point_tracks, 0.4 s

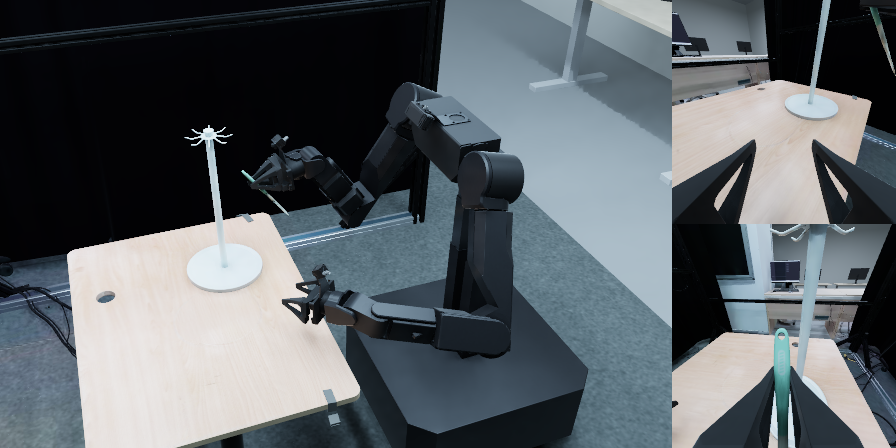R -212 -104 1831, -87 38 -31, -47 -50 73, 16. L -104 172 1734, -88 -16 45, 46 -51 73, 64. Base. Camera 1219, 0 -83 -56
0: (295.3, 167.0, 1.868)
1: (256.5, 186.7, 1.817)
2: (251.0, 180.2, 1.844)
10: (336.6, 305.1, 1.680)
11: (301.9, 284.7, 1.764)
12: (284.4, 304.7, 1.703)
base: (0.000, 0.000, 0.000)

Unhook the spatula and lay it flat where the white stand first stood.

0: (295.3, 167.0, 1.868)
1: (255.2, 185.1, 1.823)
2: (252.2, 181.6, 1.838)
10: (336.7, 305.1, 1.680)
11: (302.0, 284.6, 1.764)
12: (284.3, 304.9, 1.703)
base: (0.015, 0.010, 0.036)
